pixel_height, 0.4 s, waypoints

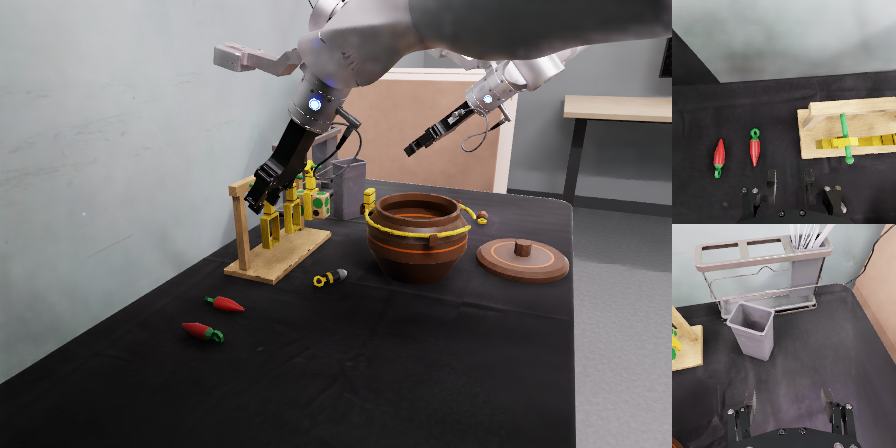R 163 204 935, -61 64 46, 58 -3 81, 70. L -101 209 632, -48 84 26, 45 -1 89, 31. Camera 364, -1 37 93, 100 2 0

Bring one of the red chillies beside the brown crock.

R420145161500500500501 L228284045496500495499
